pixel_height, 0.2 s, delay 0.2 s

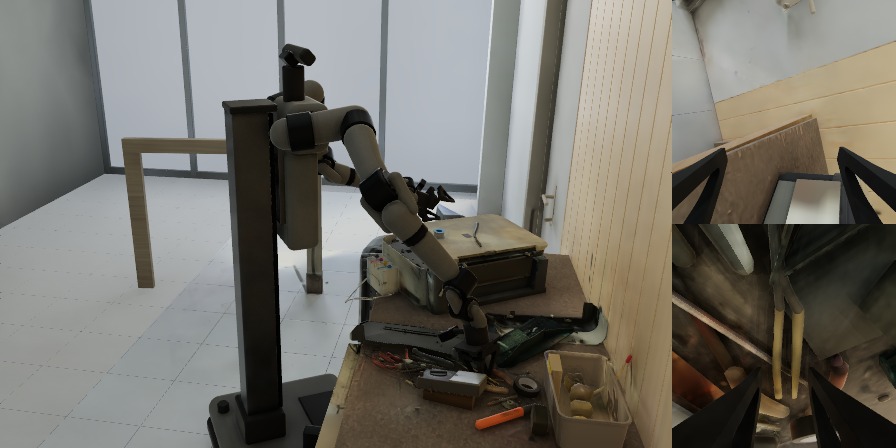R 357 891 1373, 19 98 -11, 75 -7 66, 36. L 398 768 2265, 87 42 26, 48 -82 -30, 88. Base. Camera 906, 0 34 94, 100 0 0

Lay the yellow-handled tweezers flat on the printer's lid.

R483375014500499500464 L445209139500500500501 B500500500
